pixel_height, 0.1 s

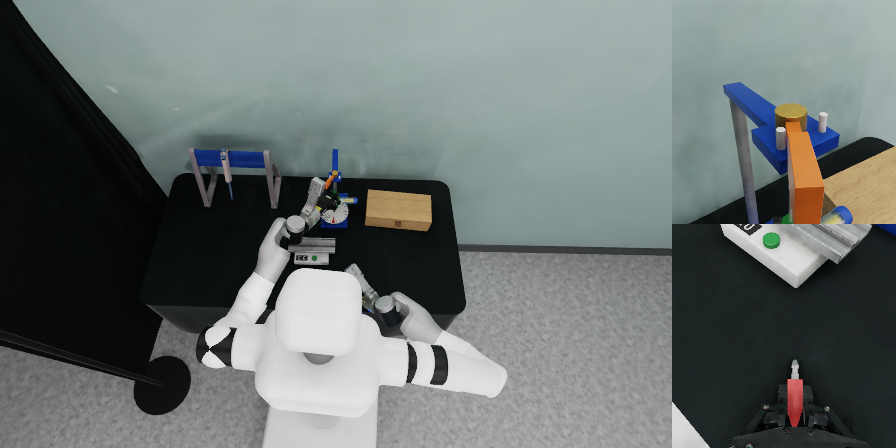R 67 1318 473, -44 71 55, 78 0 63, 14. L 6 1136 770, 50 31 81, 85 0 -53, 16. Camera 1333, 1 87 49, 100 -1 0

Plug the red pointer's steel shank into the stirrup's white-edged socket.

R350289014500500500489 L334194197500500500487
